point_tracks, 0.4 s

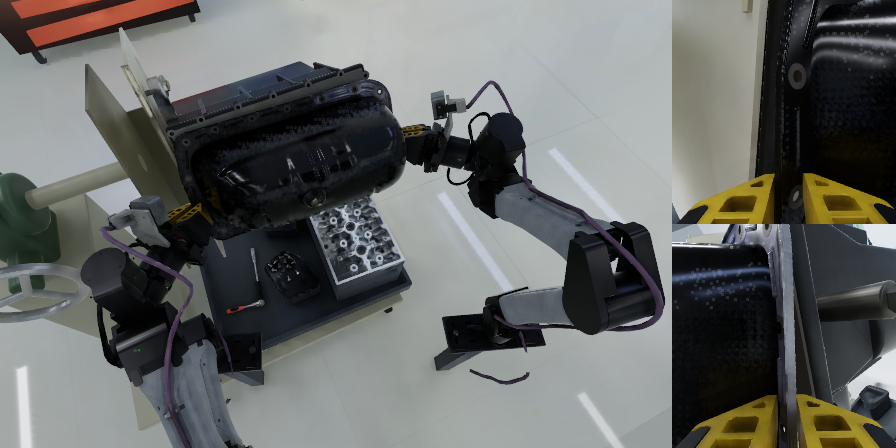R 111 -161 711, -97 -23 6, 19 -55 81, 9. L -239 -23 646, 30 -80 52, 89 4 -45, 14. Camera 1353, -2 -47 -88
0: (457.9, 153.0, 0.704)
1: (394.5, 141.8, 0.699)
2: (395.4, 136.2, 0.723)
10: (158.5, 271.1, 0.583)
11: (203.5, 210.7, 0.638)
12: (189.3, 210.2, 0.653)

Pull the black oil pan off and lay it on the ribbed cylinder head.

0: (481.9, 157.3, 0.650)
1: (414.0, 140.9, 0.652)
2: (414.7, 136.8, 0.668)
10: (153.6, 266.1, 0.543)
11: (203.1, 204.1, 0.601)
12: (194.3, 203.4, 0.610)
